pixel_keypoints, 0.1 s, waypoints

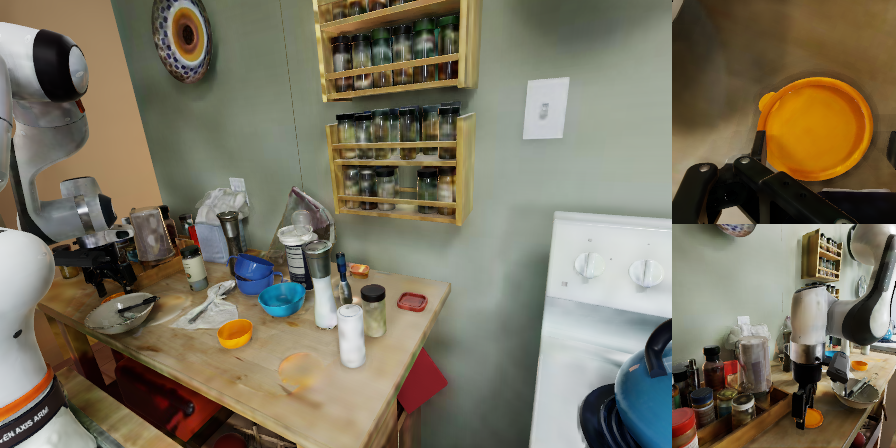R -622 207 996, 9 94 32, -97 1 23, 87. Camera 467, -9 -94 -32

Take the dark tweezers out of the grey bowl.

R267536490296595488263593492
